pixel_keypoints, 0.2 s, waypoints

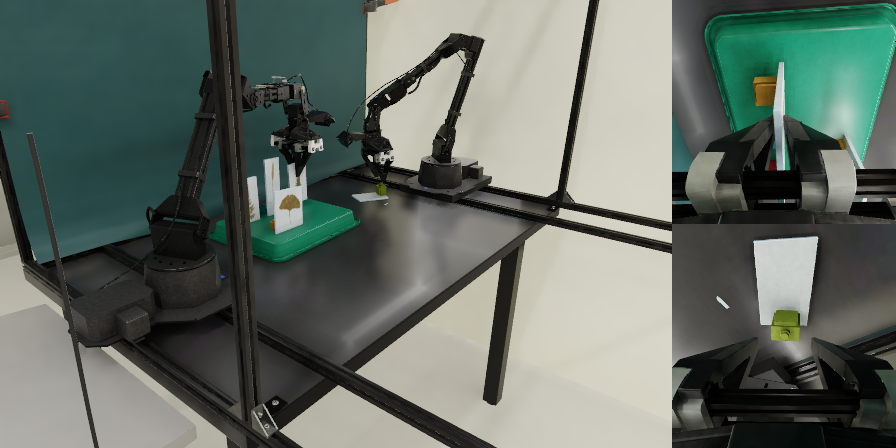R 133 -154 1554, 9 92 39, -33 -34 88, 51. L -105 -145 1351, 2 94 35, 76 21 -61, 5. Camera 493, 0 -93 -36

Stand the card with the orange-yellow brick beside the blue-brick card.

R540371501548432498538422504 L459351498463418500458417497
